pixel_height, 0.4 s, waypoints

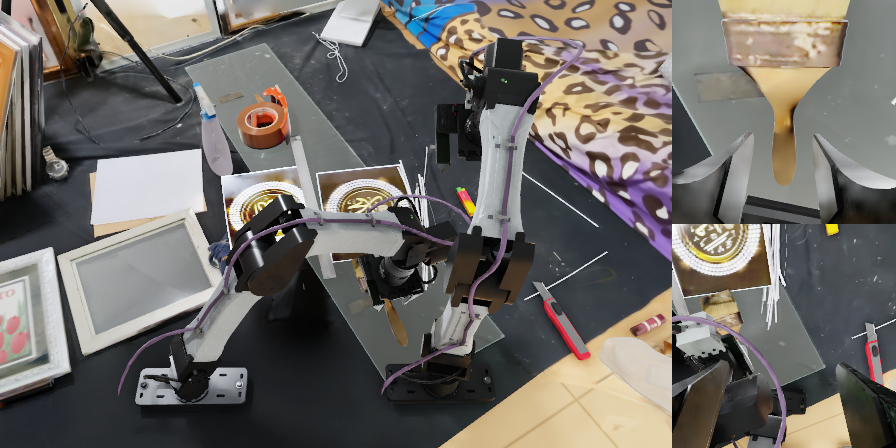R 238 725 697, -2 88 48, 100 2 0, 87. L 113 997 581, -11 95 28, 95 2 30, 48. Camera 1040, 0 79 61, 100 0 0

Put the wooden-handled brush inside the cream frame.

L389304029500500500499
